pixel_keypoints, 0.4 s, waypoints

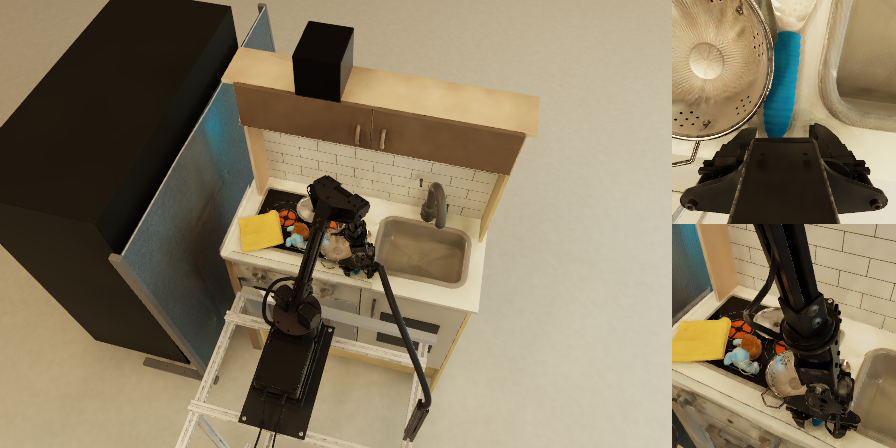R 57 119 1303, 2 42 91, 100 8 -6, 41. Camera 1156, 0 -57 -82

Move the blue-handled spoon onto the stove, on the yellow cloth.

R525541502520567501527568503
